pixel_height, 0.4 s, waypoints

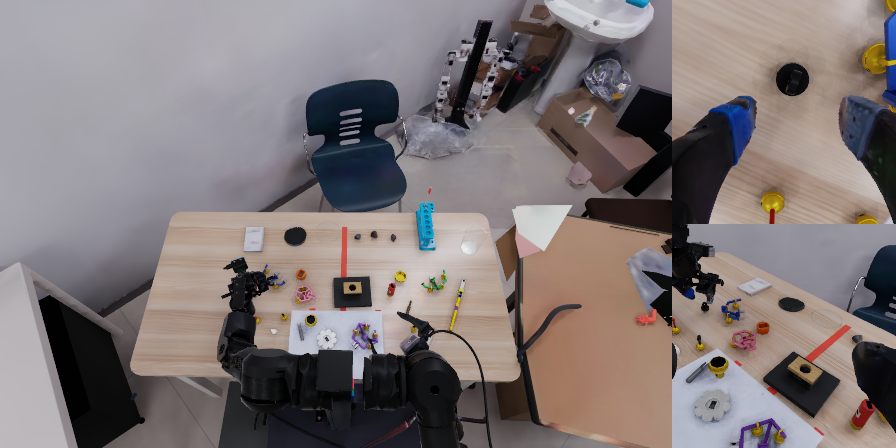R 105 965 299, -63 8 77, 77 -9 63, 91. L -300 1199 497, -14 94 31, 92 0 40, 46. Camera 1249, -1 85 53, 100 2 0

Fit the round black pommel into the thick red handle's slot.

R385327282 L252291023500498500499
